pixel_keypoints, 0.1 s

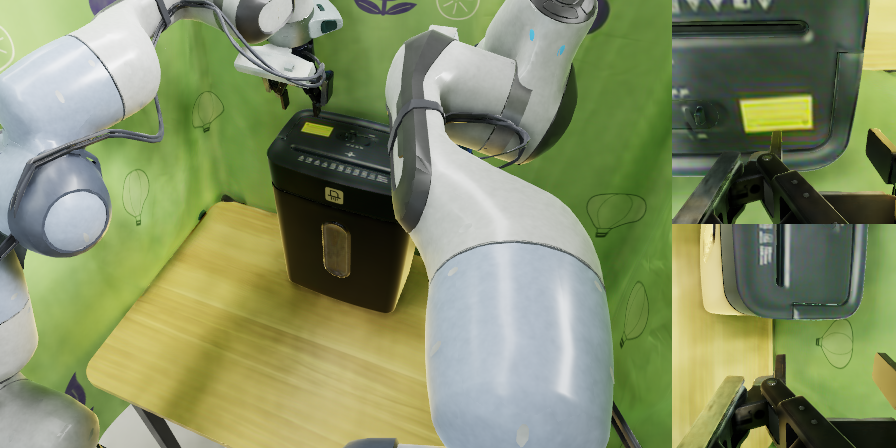R 186 -137 802, -7 22 97, 32 -92 23, 66. L -69 -230 1004, 5 57 82, -93 -28 25, 65. Camera 1001, 0 -69 -72

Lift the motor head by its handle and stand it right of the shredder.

R642321500609406501623339499 L451250509439321507479335504
